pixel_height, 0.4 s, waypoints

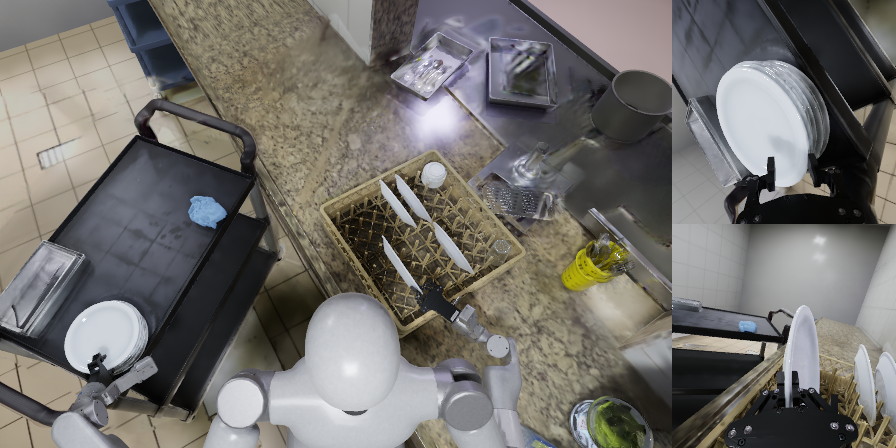R 223 1102 389, -80 -16 58, 61 -25 75, 6. L -617 1154 186, -32 76 57, 36 66 -66, 38. Camera 1308, 0 88 47, 100 0 0

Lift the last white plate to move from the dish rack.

R415285234513495507494 L098362190499500500502
